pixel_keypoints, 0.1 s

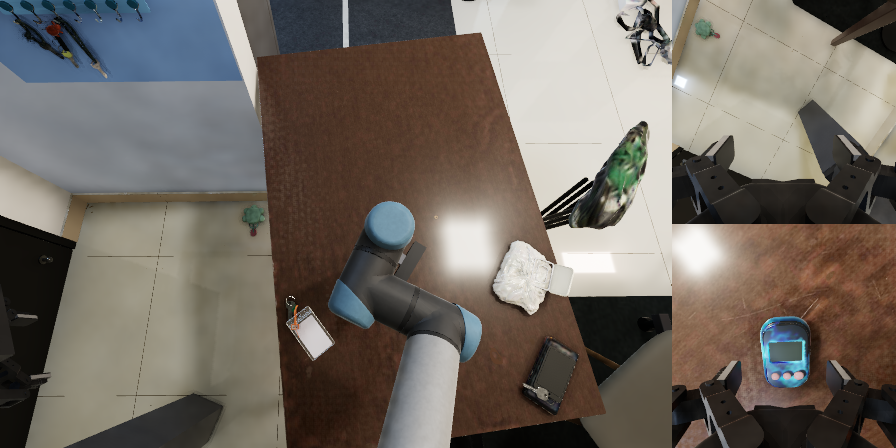R 84 87 794, 0 30 95, -55 80 -25, 75. L -452 187 505, 0 33 94, 47 83 -29, 85. Camera 846, 0 -31 -95

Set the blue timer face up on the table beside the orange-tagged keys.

R540545539545539531525583535
